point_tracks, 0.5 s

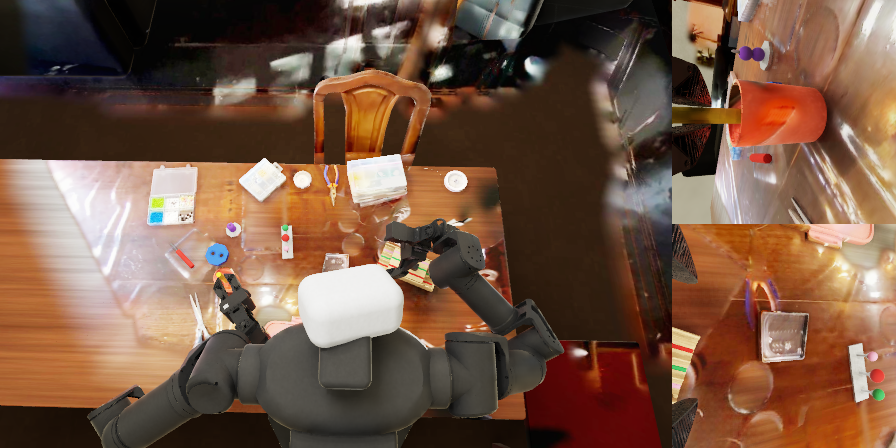R 142 99 1250, -51 27 82, 7 -93 35, 92. L -341 164 1246, -50 -45 74, -80 56 -20, 14. Camera 1345, -1 -35 -94
0: (409.1, 247.8, 1.152)
1: (382.5, 274.8, 1.230)
2: (383.6, 239.0, 1.269)
10: (235.5, 302.0, 1.158)
11: (217.8, 281.7, 1.243)
12: (227.4, 275.1, 1.250)

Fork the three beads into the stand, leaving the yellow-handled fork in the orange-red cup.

0: (409.1, 247.9, 1.151)
1: (382.5, 274.8, 1.230)
2: (383.7, 239.0, 1.269)
10: (236.0, 301.9, 1.160)
11: (213.8, 284.7, 1.242)
12: (232.4, 271.9, 1.254)
